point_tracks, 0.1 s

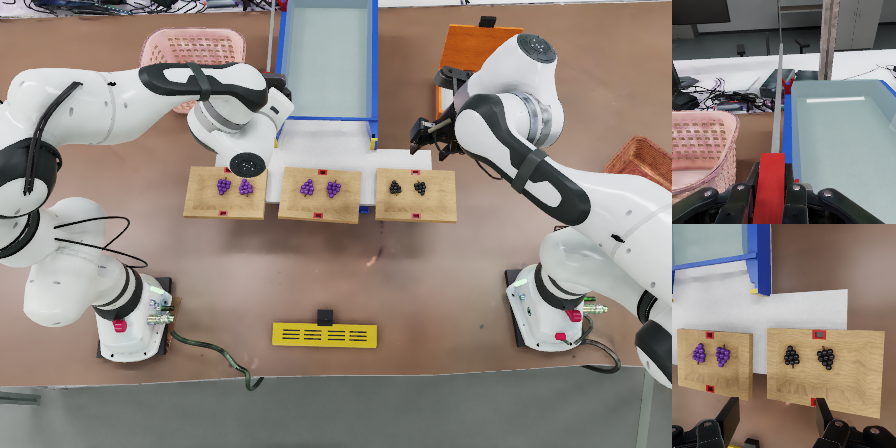R 200 -156 1072, -33 34 88, 94 15 29, 66. L -171 -353 1211, 0 -67 74, 100 1 1, 21. Camera 1267, -1 -38 -93
0: (457.6, 124.0, 0.966)
1: (409.9, 148.7, 1.059)
2: (444.8, 156.4, 1.084)
10: (261.3, 105.0, 1.122)
11: (275.3, 81.3, 1.211)
12: (258.6, 81.0, 1.211)

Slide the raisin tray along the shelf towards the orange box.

10: (262.8, 108.8, 1.133)
11: (273.8, 86.4, 1.224)
12: (265.8, 86.3, 1.225)
